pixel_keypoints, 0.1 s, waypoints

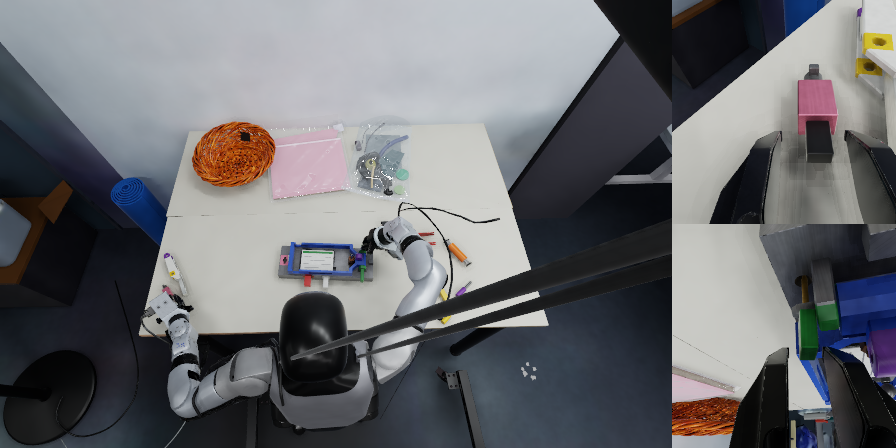R 85 64 1069, -49 28 83, -30 84 -46, 16. L -496 227 1051, -56 -41 72, 78 -56 29, 30. Camera 1046, -2 -49 -87

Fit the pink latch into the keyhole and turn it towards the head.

R552516500529526498526537502 L345650502339610498333617507
